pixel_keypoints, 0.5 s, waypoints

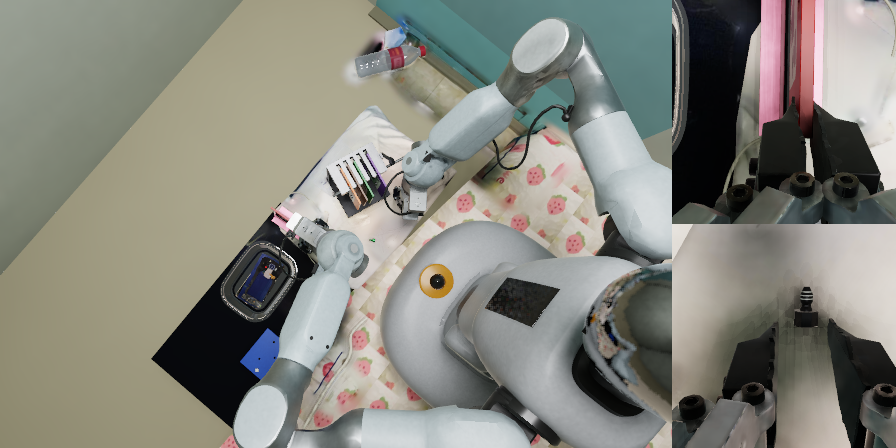R 209 -54 1273, 0 28 96, -100 -7 2, 21. L -94 15 1140, -35 -15 93, 57 -81 9, 5. Camera 1286, 0 -10 -99

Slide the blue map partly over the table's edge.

R574454503575476503559474503 L479520517469506515466514515
